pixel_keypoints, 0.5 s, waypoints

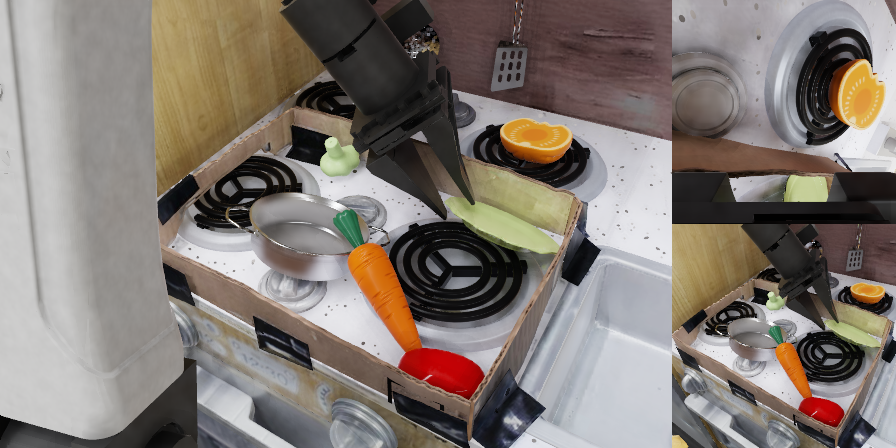R 93 -21 484, 63 67 40, 77 -44 -47, 23. Camera 340, -7 -75 -65

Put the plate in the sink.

R527288490592477498643437491
